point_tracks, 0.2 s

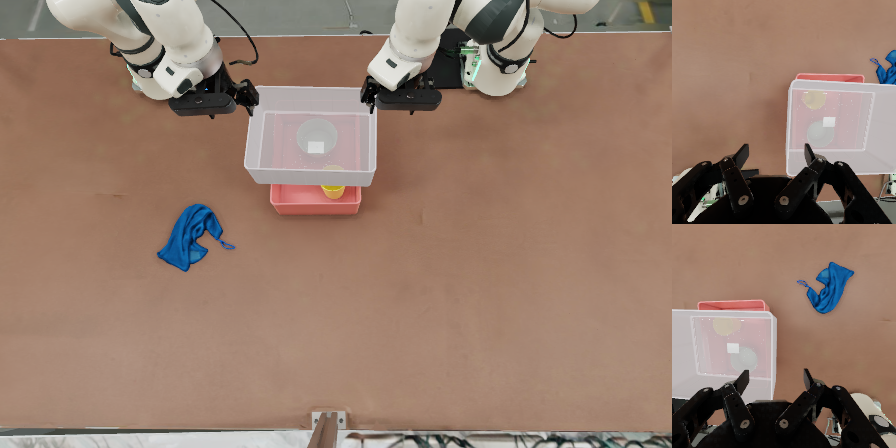R -240 -254 935, 10 31 95, -100 3 9, 89. L 126 -259 924, -6 32 95, -100 -2 -6, 89. Camera 1081, -2 -32 -95
0: (213.1, 81.5, 0.821)
1: (255.9, 113.5, 0.930)
2: (210.3, 116.1, 0.940)
10: (402.3, 76.9, 0.811)
11: (367.3, 110.6, 0.921)
12: (414.2, 112.2, 0.928)

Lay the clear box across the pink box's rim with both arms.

done
